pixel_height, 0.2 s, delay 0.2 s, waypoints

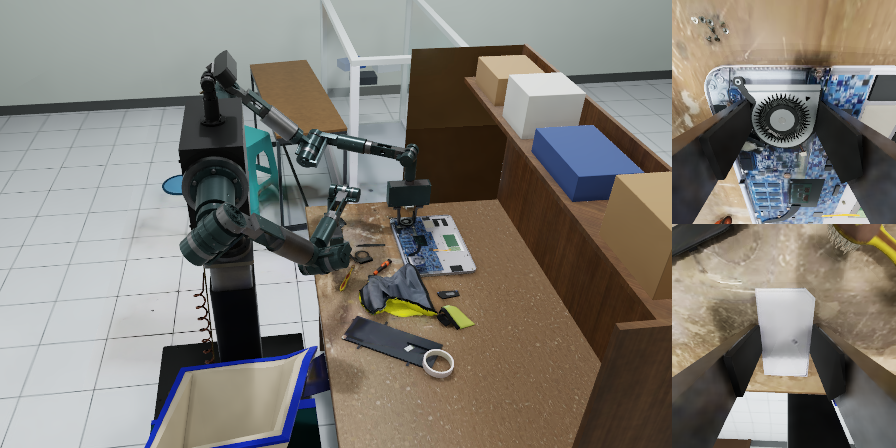R -8 1280 1641, 0 100 1, 14 1 -99, 39. L 260 1265 1880, -1 100 0, 99 1 10, 49. Camera 1294, 0 56 83, 100 0 0

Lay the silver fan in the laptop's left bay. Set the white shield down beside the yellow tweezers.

R334262015500500500511 L406220027501501500509
